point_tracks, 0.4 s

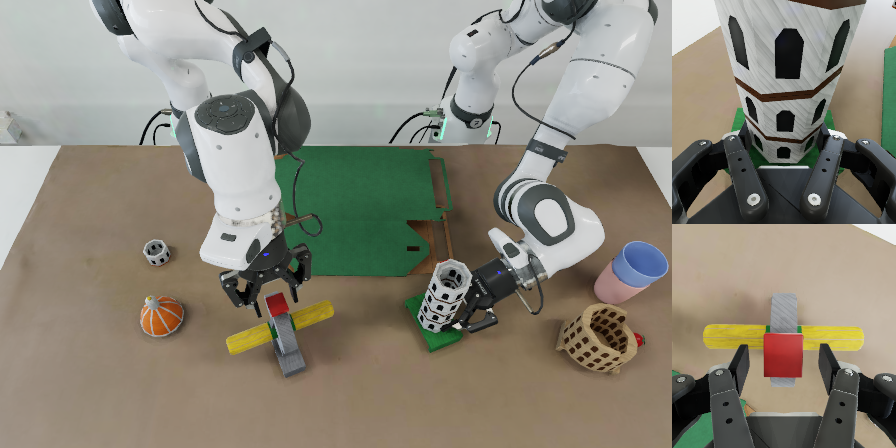R -98 130 737, 9 75 65, -91 32 -25, 60. L 200 181 902, -84 52 15, -39 -77 51, 64. Camera 878, 2 -58 -81
0: (261.9, 250.7, 0.659)
1: (299.0, 294.2, 0.748)
2: (252.7, 312.2, 0.727)
10: (489.2, 284.1, 0.884)
11: (425.8, 296.4, 0.924)
12: (446.6, 332.7, 0.881)

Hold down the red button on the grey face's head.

0: (263.1, 254.1, 0.657)
1: (288.8, 302.0, 0.740)
2: (265.7, 311.0, 0.730)
10: (487.8, 288.7, 0.884)
11: (429.2, 309.3, 0.912)
12: (440.1, 328.4, 0.891)
